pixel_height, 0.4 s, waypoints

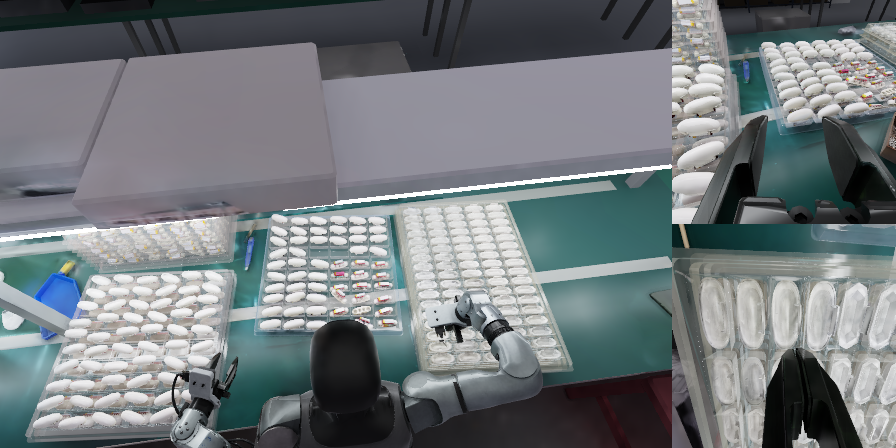R 281 952 314, -15 99 -1, -5 0 100, 0. L -287 884 218, 24 27 93, 97 -1 -25, 41. Camera 1079, -2 82 57, 100 3 0

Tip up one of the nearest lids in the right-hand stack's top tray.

R452331126499503501500 L227359195500500500499
